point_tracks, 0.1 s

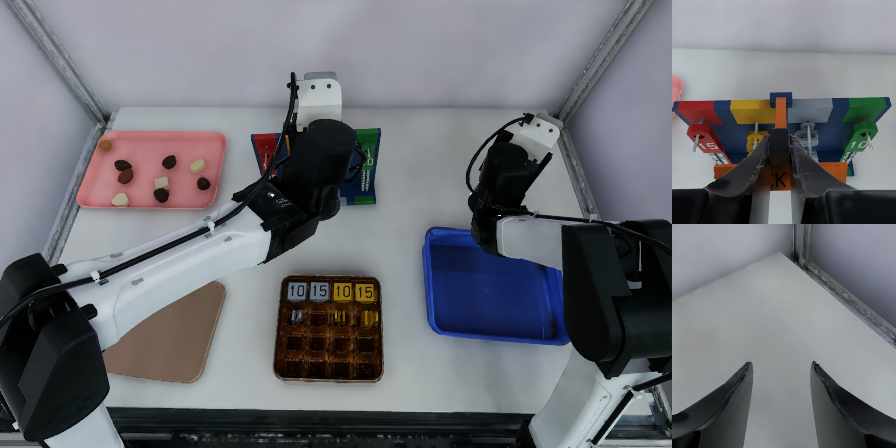R 353 -130 760, 60 -63 49, 80 53 -30, 37. L -33 -141 642, -6 -74 67, 100 -5 3, 12. Camera 737, 0 -49 -87
0: (493.4, 194.0, 0.701)
1: (504.7, 150.1, 0.769)
2: (532.3, 164.1, 0.752)
10: (317.7, 187.5, 0.562)
11: (325.7, 136.9, 0.642)
12: (306.0, 137.7, 0.641)

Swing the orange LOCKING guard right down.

0: (493.5, 194.1, 0.701)
1: (504.8, 150.1, 0.769)
2: (532.5, 164.2, 0.752)
10: (317.9, 205.0, 0.570)
11: (324.5, 153.0, 0.651)
12: (306.9, 153.9, 0.650)
